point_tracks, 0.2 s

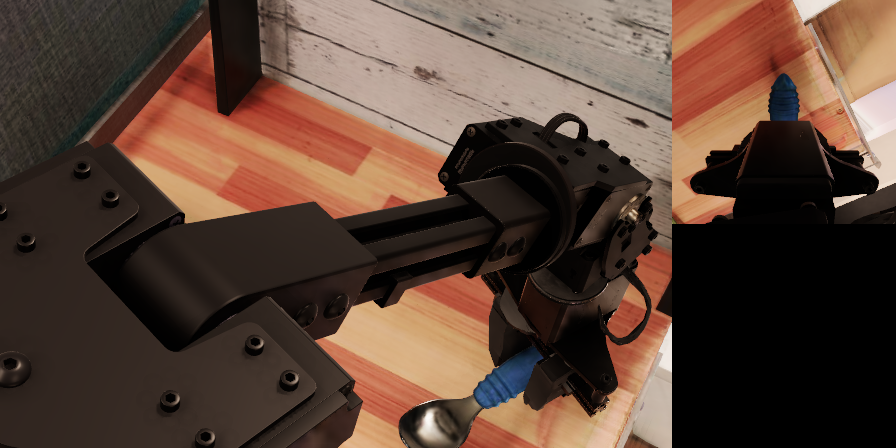R 108 77 598, -3 58 82, 51 71 -48, 22. Camera 603, 0 -55 -83
0: (576.4, 240.6, 0.500)
1: (509.2, 334.0, 0.608)
2: (554.3, 392.1, 0.588)

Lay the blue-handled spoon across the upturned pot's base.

0: (576.5, 236.6, 0.498)
1: (522.1, 345.1, 0.602)
2: (543.7, 373.1, 0.592)
